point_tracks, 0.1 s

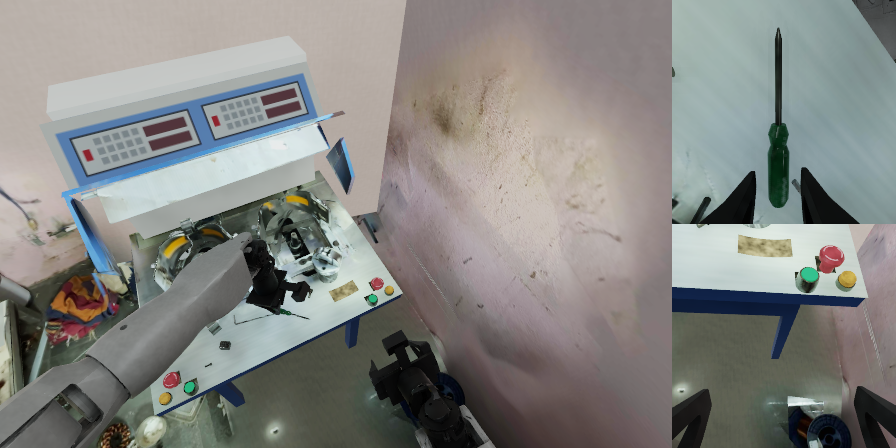R 124 287 725, -23 -17 96, 90 -41 14, 89. L -150 213 855, 18 73 67, -28 69 -67, 28. Base. Camera 825, 0 -63 -78
0: (418.4, 390.9, 0.610)
1: (370.5, 366.9, 0.717)
2: (414.4, 343.6, 0.733)
10: (262.7, 278.1, 0.776)
11: (274.0, 314.8, 0.839)
12: (281.3, 299.0, 0.871)
base: (0.000, 0.000, 0.000)

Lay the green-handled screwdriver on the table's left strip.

0: (418.4, 390.9, 0.610)
1: (370.6, 366.9, 0.717)
2: (414.5, 343.7, 0.733)
10: (262.6, 278.3, 0.778)
11: (274.0, 314.9, 0.842)
12: (281.3, 299.0, 0.874)
